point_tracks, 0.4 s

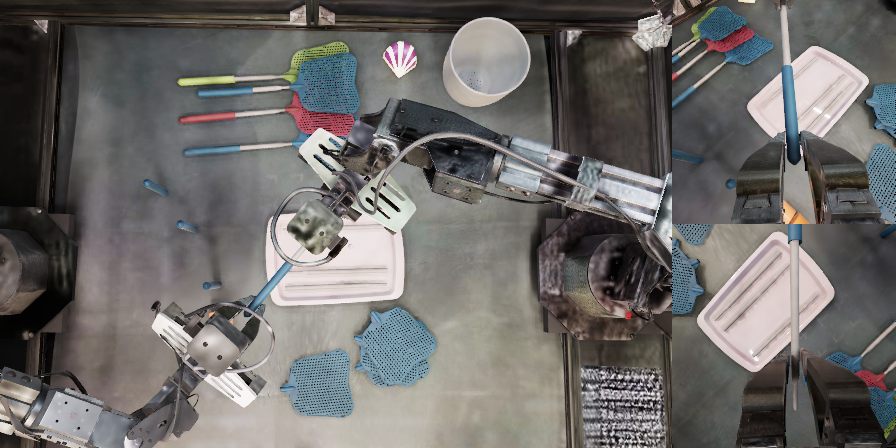R 4 -23 695, -23 31 92, -76 -65 3, 7. L -111 110 690, 49 -52 70, 74 67 -3, 11. Camera 854, 4 -10 -99
0: (363.4, 170.8, 0.584)
1: (346.6, 213.2, 0.694)
2: (331.4, 200.2, 0.695)
10: (191.3, 369.7, 0.606)
11: (261.8, 313.7, 0.690)
12: (244.6, 298.0, 0.691)

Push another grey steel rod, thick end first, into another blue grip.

0: (360.3, 183.3, 0.583)
1: (339.3, 219.3, 0.694)
2: (328.0, 209.6, 0.694)
10: (194.3, 365.7, 0.596)
11: (259.3, 310.8, 0.688)
12: (248.2, 300.8, 0.689)
